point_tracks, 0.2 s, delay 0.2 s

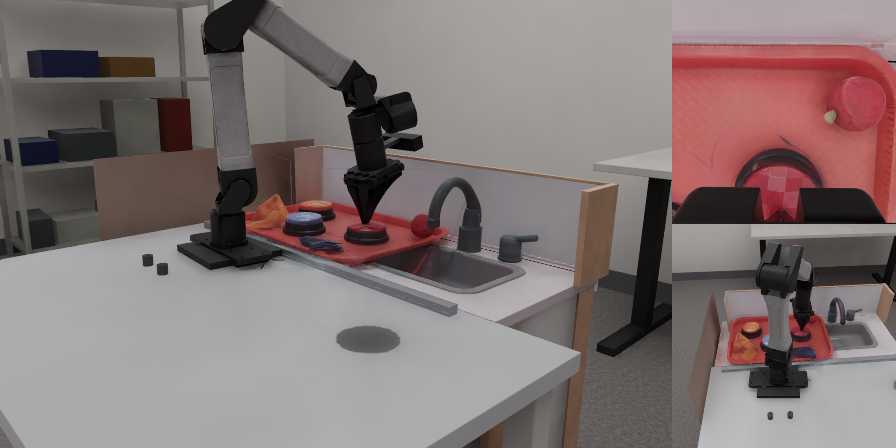R 55 -12 1161, 20 89 40, 66 18 -73, 2. Camera 383, 0 -97 -24
0: (353.2, 158.9, 1.113)
1: (360.8, 216.8, 1.169)
2: (368.9, 218.8, 1.153)

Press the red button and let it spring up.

0: (353.1, 143.0, 1.106)
1: (361.7, 202.1, 1.161)
2: (368.8, 203.8, 1.146)
